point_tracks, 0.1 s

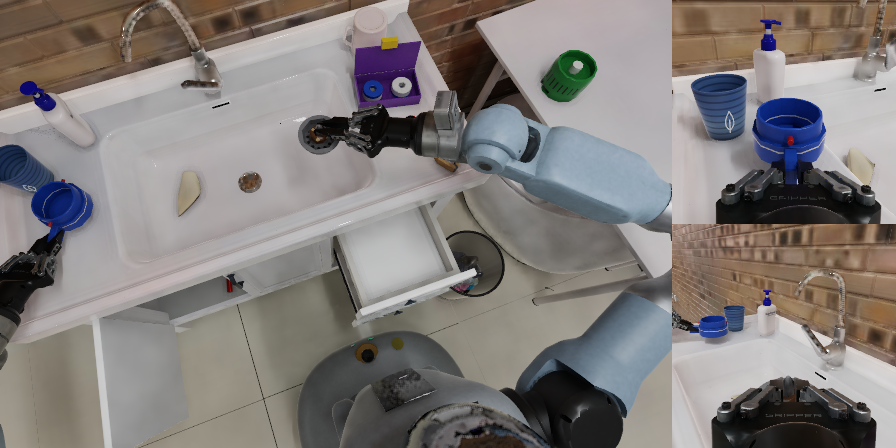R -27 -176 686, -92 -15 36, 26 -92 28, 13. L -553 20 746, 4 -73 68, 100 5 -1, 14. Camera 1339, 0 -30 -95
0: (385.2, 131.7, 0.643)
1: (318.8, 135.0, 0.681)
2: (323.7, 119.8, 0.690)
10: (18.7, 285.2, 0.663)
11: (64.6, 234.6, 0.745)
12: (47.5, 233.8, 0.746)

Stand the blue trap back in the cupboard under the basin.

0: (385.2, 131.7, 0.643)
1: (319.8, 132.1, 0.683)
2: (322.8, 122.7, 0.688)
10: (30.8, 275.8, 0.665)
11: (74.2, 226.5, 0.746)
12: (64.4, 225.6, 0.747)
